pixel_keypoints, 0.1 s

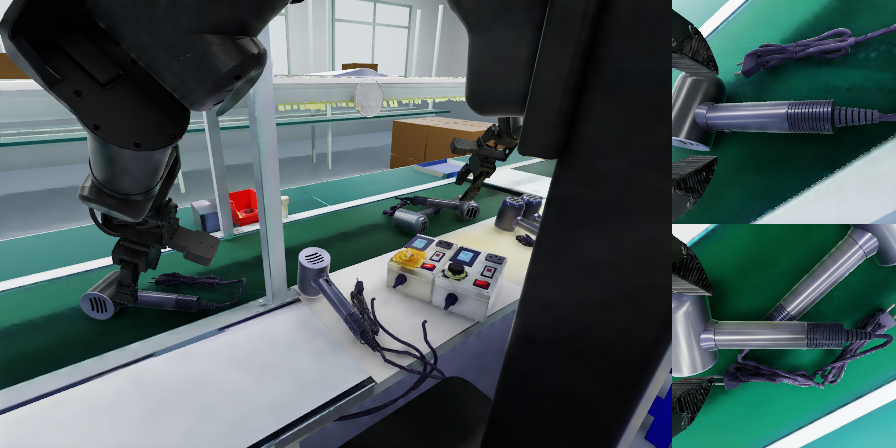R 437 -113 1162, -22 59 78, 4 -79 61, 73. L -398 118 676, -40 61 68, -8 72 -69, 73. Camera 459, 0 -92 -40

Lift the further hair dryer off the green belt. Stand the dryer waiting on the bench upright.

R638425517621473521617447513 L309545539296621532315572523
